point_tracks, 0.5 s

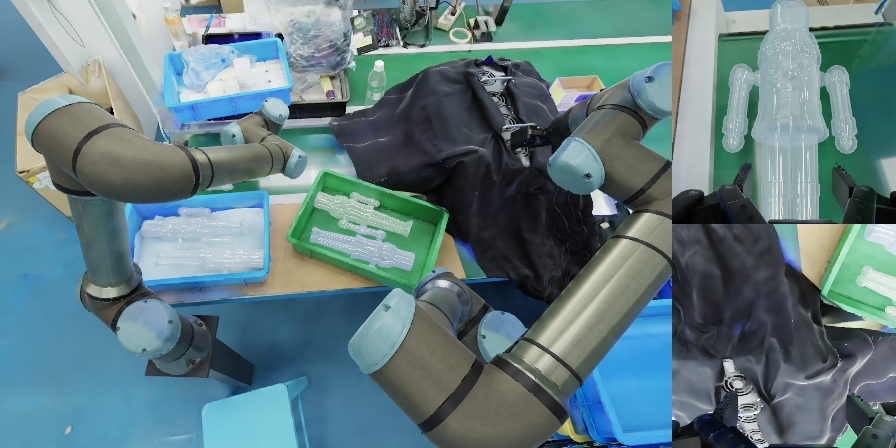R 432 -169 791, -3 4 100, -100 -5 -3, 88. L -310 -177 1195, -48 40 78, 3 -88 47, 68. Camera 1011, 2 -48 -88
0: (569.4, 131.4, 0.671)
1: (556.3, 148.8, 0.792)
2: (508.3, 145.9, 0.789)
10: (253.9, 150.6, 1.102)
11: (244.9, 160.4, 1.216)
12: (240.8, 181.7, 1.175)

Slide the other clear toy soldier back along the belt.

10: (251.3, 155.5, 1.122)
11: (242.6, 164.7, 1.236)
12: (238.4, 185.8, 1.194)
